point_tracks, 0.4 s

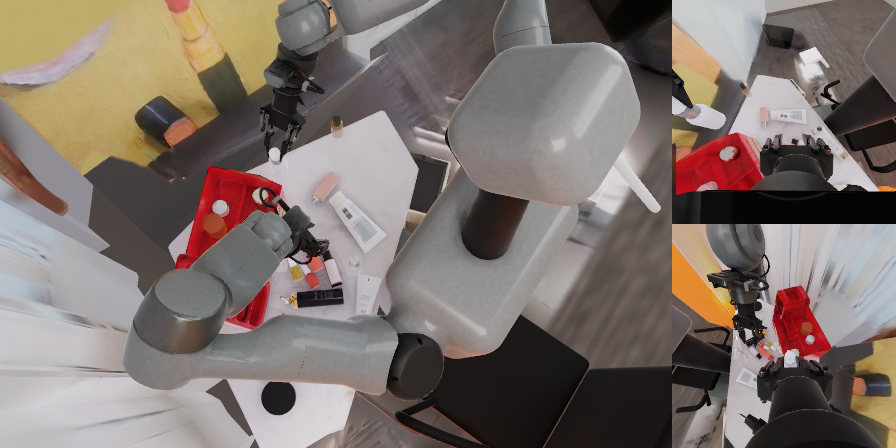R -130 -149 1171, -22 68 70, -90 -42 12, 29. L -38 23 1246, 33 -5 94, 66 72 -20, 51. Camera 1422, 0 -27 -96
0: (284.3, 108.8, 1.087)
1: (285.5, 159.5, 1.168)
2: (265.4, 150.2, 1.174)
10: (298.8, 237.5, 1.133)
11: (329.8, 245.1, 1.239)
12: (309.5, 222.7, 1.253)

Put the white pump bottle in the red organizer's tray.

0: (260.6, 119.5, 1.072)
1: (258.8, 167.4, 1.155)
2: (250.3, 163.8, 1.158)
10: (305.3, 244.1, 1.140)
11: (336.5, 253.2, 1.243)
12: (318.7, 229.1, 1.258)
